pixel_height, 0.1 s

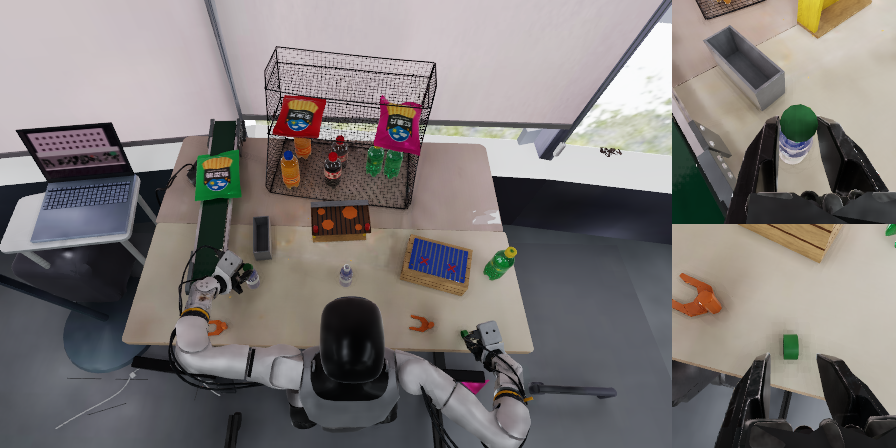R 403 1070 269, -15 76 63, 97 -1 24, 34. L -239 1007 448, 47 58 66, 81 3 -59, 26. Camera 1126, 2 86 51, 100 -2 0

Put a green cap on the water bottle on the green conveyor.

R473338055500500500501 L246269118490500507474
